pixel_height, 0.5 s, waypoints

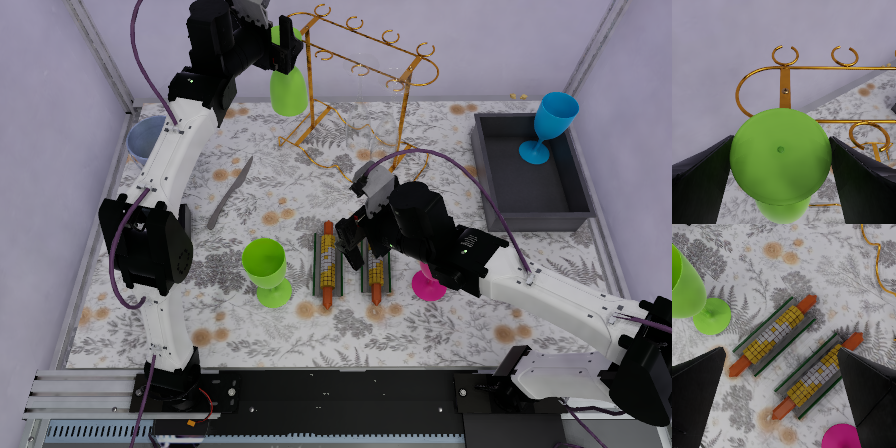R 30 739 422, -65 46 60, 69 4 72, 90. L -106 584 744, 51 12 85, 85 1 -52, 75. Camera 945, -1 86 50, 100 1 0

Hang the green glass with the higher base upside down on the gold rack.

R310257191504470499501 L281036363501500500486
